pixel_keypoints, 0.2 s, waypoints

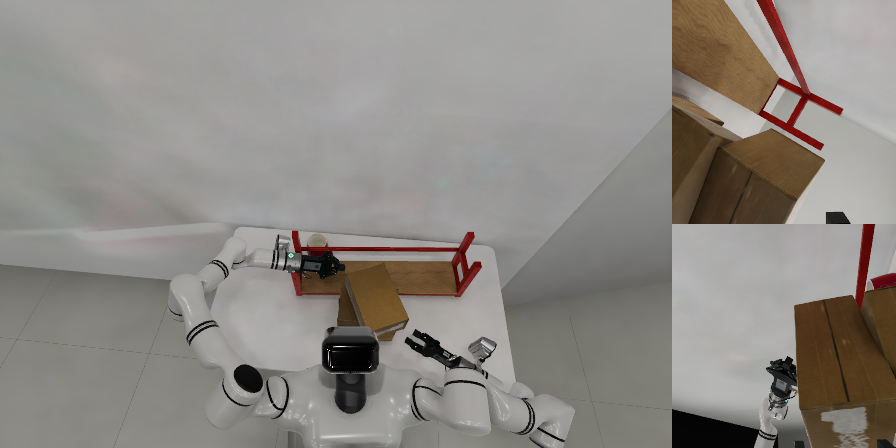R 229 338 1054, -85 -49 17, -18 58 80, 62. L 20 135 1105, 95 15 26, 25 -87 -42, 0. Camera 1331, -1 -55 -83

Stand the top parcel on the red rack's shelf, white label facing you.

R619698500588657502579669504 L464572494503570490502579488
